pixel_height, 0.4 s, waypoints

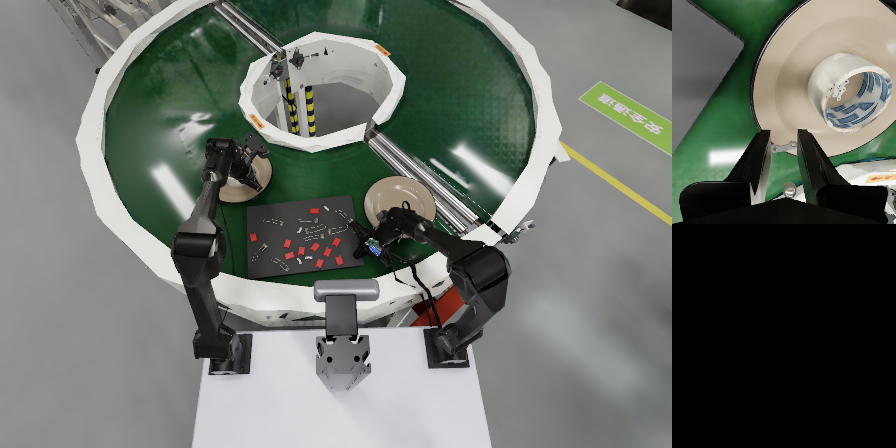R 61 968 396, -44 90 -4, -65 -29 70, 0. L -275 881 619, 0 94 33, -72 -23 66, 20. Camera 997, 0 89 46, 100 0 0

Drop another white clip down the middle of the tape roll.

R357256018499500498500 L230157122521489500480
